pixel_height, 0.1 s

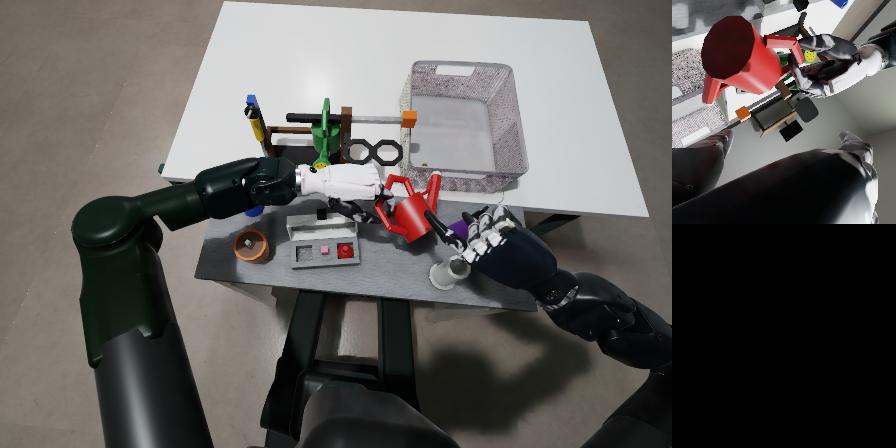R 171 412 175, -48 40 79, -80 -57 -19, 89, tips -14 58 175, -15 160 181, -23 96 122, -42 99 120, -60 102 115. L 86 501 204, 60 66 -46, 80 -47 37, 12, tips -4 103 167, -6 138 177, 4 105 117, 24 109 118, 42 111 116. Camera 717, -1 93 36, 100 1 0

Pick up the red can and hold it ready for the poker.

R449216303500499500506t500500500i500500500 L386217232483496486488t500500500
